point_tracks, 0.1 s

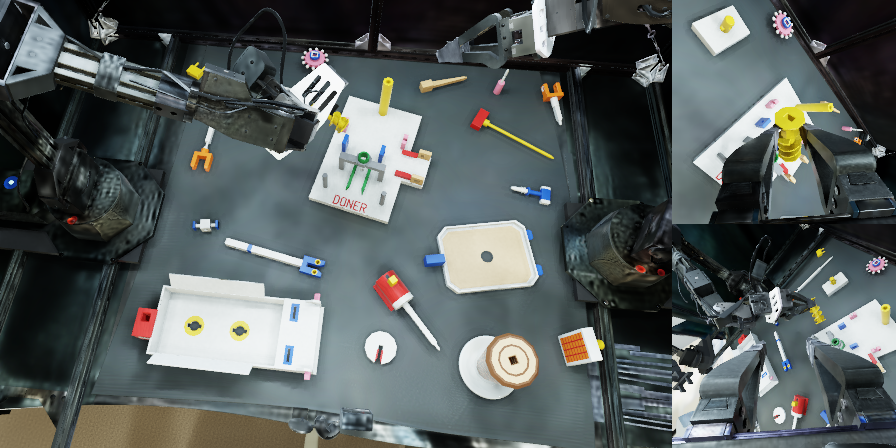R 138 -208 557, -85 1 52, 47 -41 78, 40. L -26 -189 760, 17 -36 92, 66 -65 -38, 18. Camera 802, 1 -38 -93
0: (561.3, 28.4, 0.494)
1: (443.6, 54.1, 0.533)
2: (457.7, 48.2, 0.580)
10: (303.4, 120.5, 0.650)
11: (327.8, 100.2, 0.753)
12: (313.1, 117.3, 0.767)

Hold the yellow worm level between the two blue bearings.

0: (562.5, 26.4, 0.490)
1: (443.7, 52.0, 0.527)
2: (457.2, 46.3, 0.575)
10: (309.6, 109.8, 0.622)
11: (338.3, 95.8, 0.726)
12: (330.9, 105.9, 0.735)
